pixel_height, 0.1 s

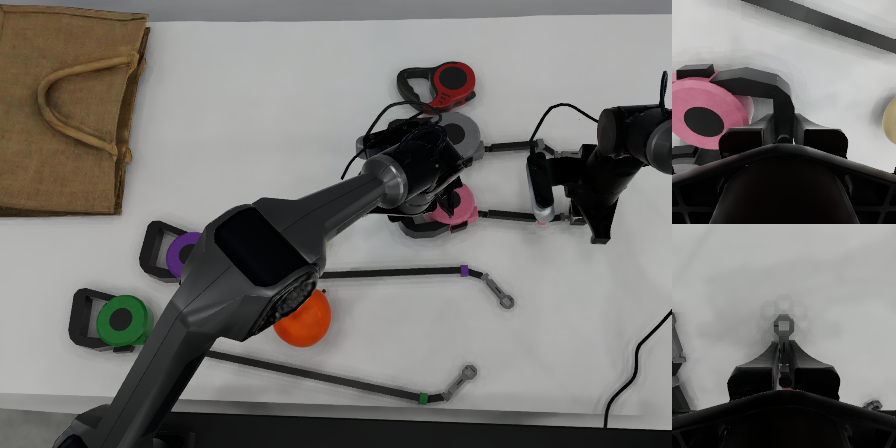R 292 836 351, -1 100 -5, -5 -5 -100, 9. L 36 824 367, -12 98 17, -95 -7 -30, 19. Camera 864, -7 92 38, 100 7 0

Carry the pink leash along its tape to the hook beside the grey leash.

R579212027503499499491 L410204043503501496481
